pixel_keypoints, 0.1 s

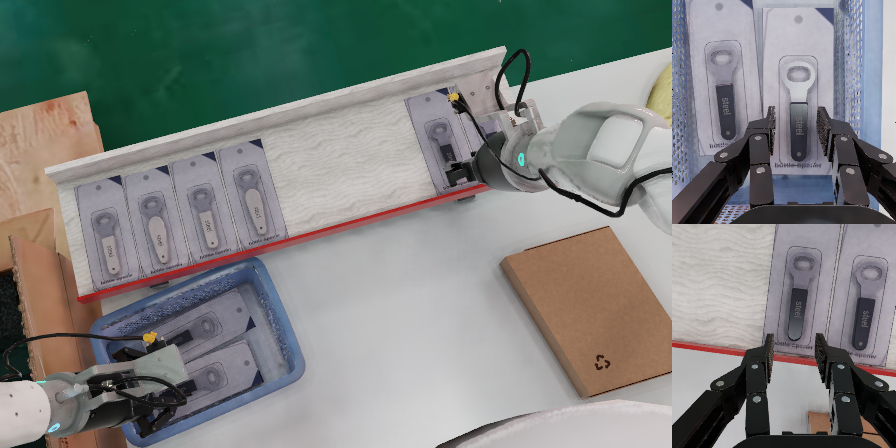R 179 -84 1097, -16 -5 99, 91 -38 13, 34. L -224 229 1121, 38 9 92, 40 88 -25, 34. Camera 1201, 0 -28 -96

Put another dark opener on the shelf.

R658407500609422500646398500 L292754500351770500337713501
